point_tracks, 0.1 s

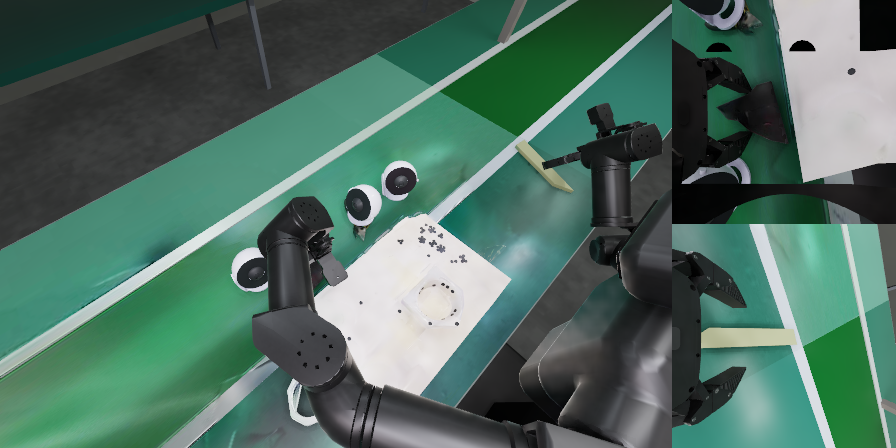R 754 -212 1025, -17 5 98, 94 -29 18, 108. L -83 111 871, -13 32 94, -84 47 -28, 79. Camera 807, 0 -52 -85
0: (587.1, 153.2, 0.907)
1: (537.3, 167.8, 1.013)
2: (566.9, 158.5, 1.036)
10: (310.0, 252.1, 0.758)
11: (293.4, 269.8, 0.857)
12: (322.2, 253.0, 0.885)

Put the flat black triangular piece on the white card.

0: (587.2, 153.2, 0.907)
1: (537.3, 167.8, 1.013)
2: (566.9, 158.6, 1.036)
10: (309.1, 248.3, 0.743)
11: (298.6, 262.7, 0.848)
12: (315.7, 252.8, 0.864)
